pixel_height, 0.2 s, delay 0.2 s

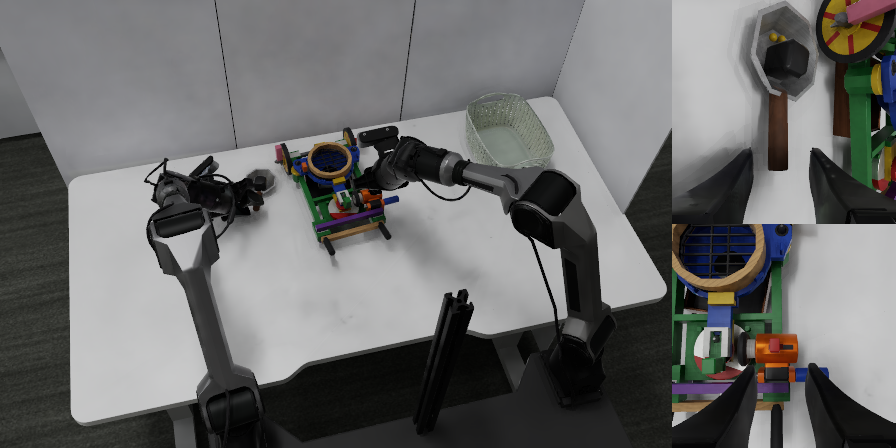R 90 1094 891, -16 87 47, 95 0 32, 32. L -181 1193 908, 62 70 36, 71 -70 13, 36. Camera 1231, 0 81 58, 100 0 0

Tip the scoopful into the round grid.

R380182136500500500501 L255204028501499501501
